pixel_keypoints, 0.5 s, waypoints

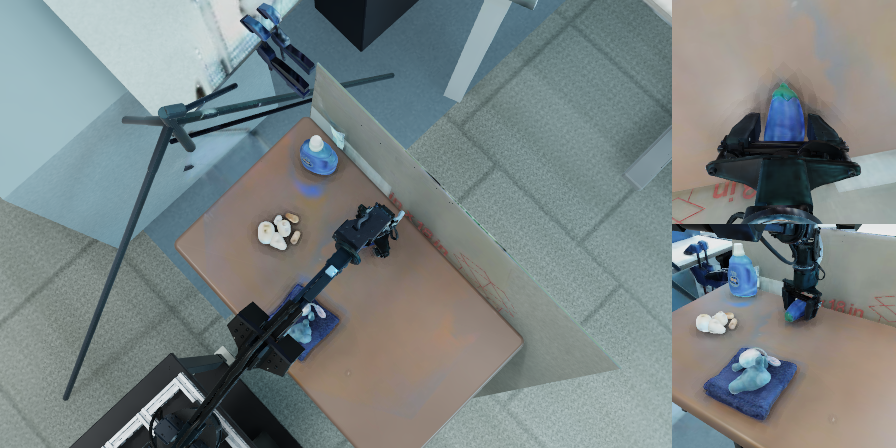R 65 22 1182, 0 19 98, -47 -87 17, 48. Camera 1185, 0 -18 -98

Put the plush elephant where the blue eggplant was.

R531511440538555446518501447
